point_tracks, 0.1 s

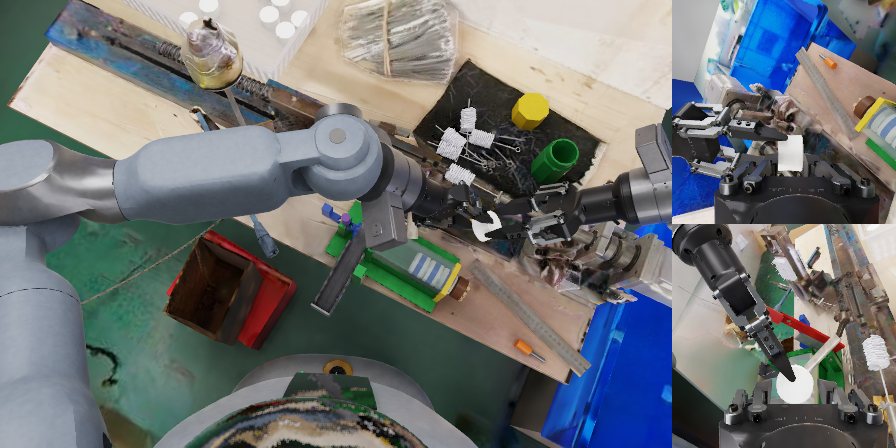R 236 -1 837, -79 17 58, 36 -64 68, 49. L 215 -1 838, 71 24 66, -70 30 65, 27. Camera 1044, 0 -27 -96
0: (579.6, 207.9, 0.767)
1: (491.0, 238.6, 0.814)
2: (498.8, 208.9, 0.861)
10: (432.4, 201.1, 0.759)
11: (467.5, 227.7, 0.853)
12: (494.8, 218.2, 0.823)

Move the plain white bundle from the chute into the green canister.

0: (578.9, 208.5, 0.768)
1: (491.5, 234.8, 0.821)
2: (496.9, 213.4, 0.854)
10: (432.3, 201.1, 0.759)
11: (470.6, 226.6, 0.850)
12: (491.2, 219.4, 0.827)
